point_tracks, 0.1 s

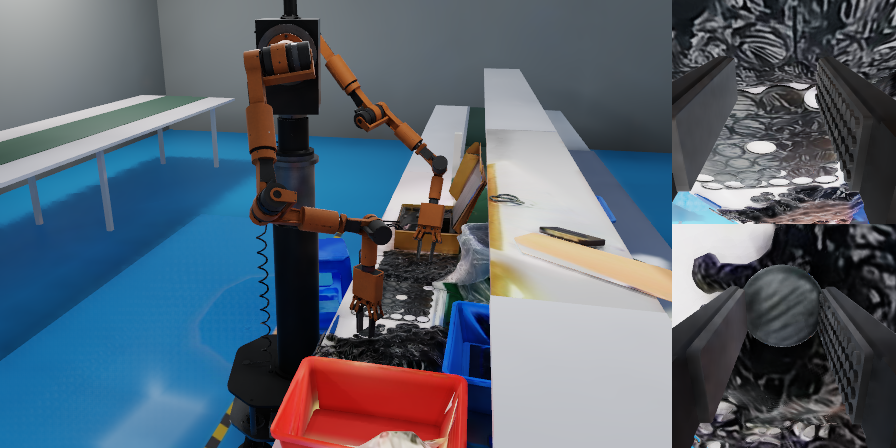R 84 303 1686, -2 94 35, 75 25 -62, 33. L 317 115 2112, -19 97 -14, 92 13 -36, 37. Base. Camera 909, 0 -94 -34
0: (367.3, 292.5, 1.644)
1: (358.3, 326.8, 1.703)
2: (372.8, 333.6, 1.670)
10: (430.1, 223.5, 2.128)
11: (432.5, 257.4, 2.102)
12: (416.8, 255.0, 2.122)
base: (0.000, 0.000, 0.000)

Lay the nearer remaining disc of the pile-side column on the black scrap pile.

0: (366.5, 299.5, 1.589)
1: (357.9, 335.4, 1.645)
2: (373.0, 341.4, 1.616)
10: (430.1, 223.5, 2.128)
11: (432.6, 257.4, 2.101)
12: (416.7, 255.0, 2.122)
